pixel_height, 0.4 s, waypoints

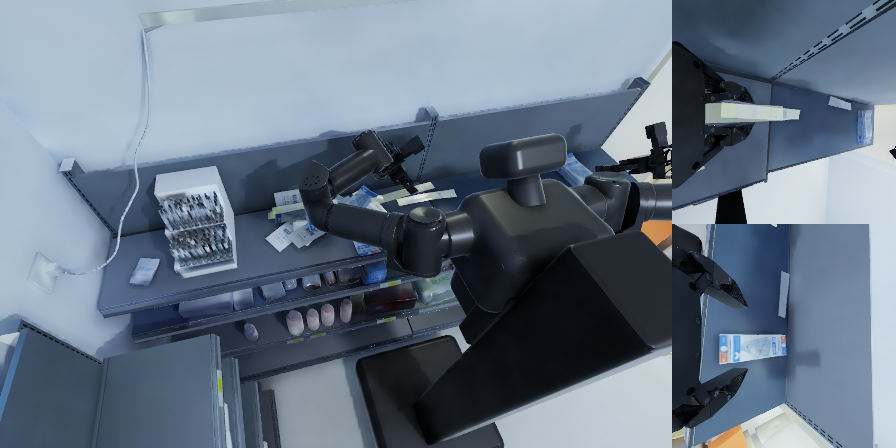R 998 884 937, -20 73 65, 96 1 28, 103. L 290 950 893, 57 80 16, 28 -2 -96, 35. Camera 1027, 0 80 60, 100 0 0

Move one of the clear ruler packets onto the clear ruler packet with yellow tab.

R604167142 L441200054497505510484
